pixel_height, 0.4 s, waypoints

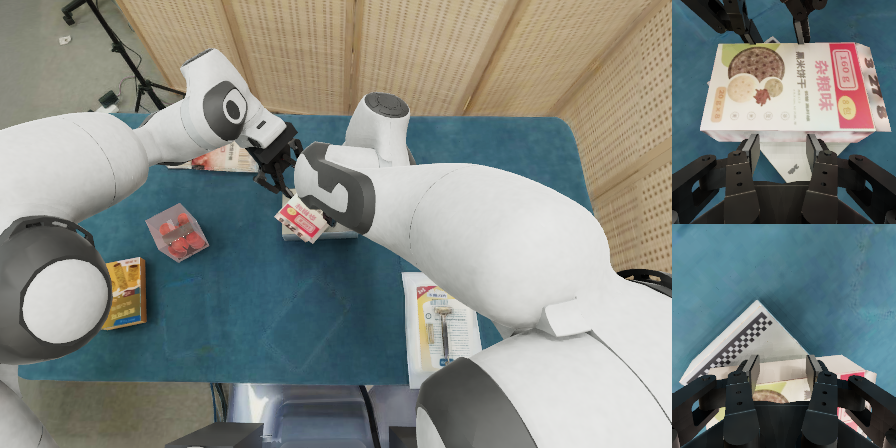R 5 750 323, -21 97 -13, -61 -23 -76, 42. L -96 749 397, 45 83 -32, -63 4 -78, 43. Camera 847, 0 93 37, 100 0 0

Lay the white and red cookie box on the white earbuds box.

R331208084501499501499 L308194072492500501499
